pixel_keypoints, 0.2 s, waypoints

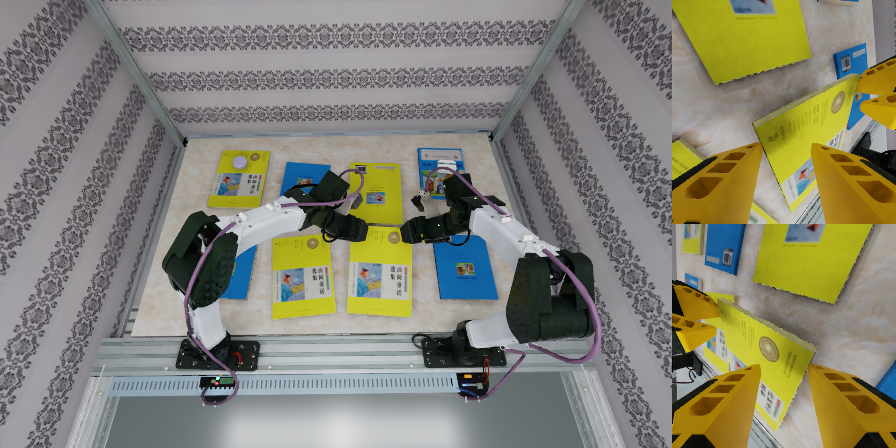R 200 33 848, -56 26 79, 82 0 58, 47. L 53 29 856, 59 33 73, 76 8 -65, 47. Camera 848, -1 -49 -87

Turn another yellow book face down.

R608498482561515472574514475 L496488477534512472518509472
